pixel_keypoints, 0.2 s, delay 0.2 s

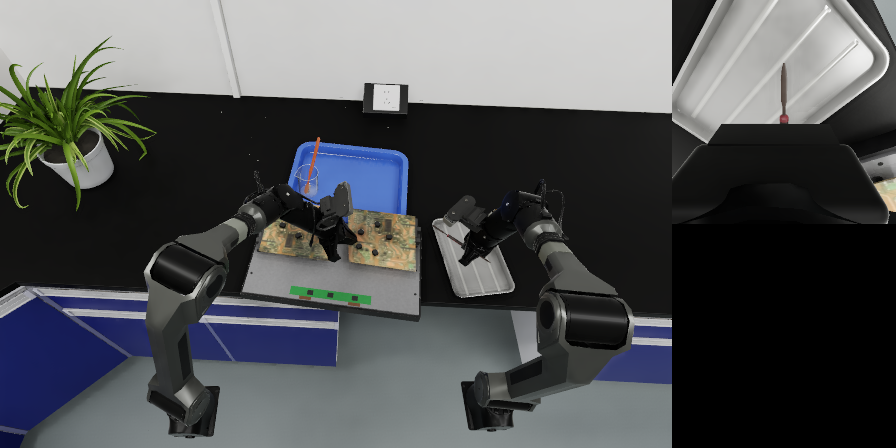R 312 52 913, -9 34 93, -66 68 -32, 6. L 35 35 910, 69 36 63, -13 -80 59, 3. Camera 866, 1 -57 -82

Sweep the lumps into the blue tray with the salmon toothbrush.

R661512517640533513635539516 L466458500502474508505489503
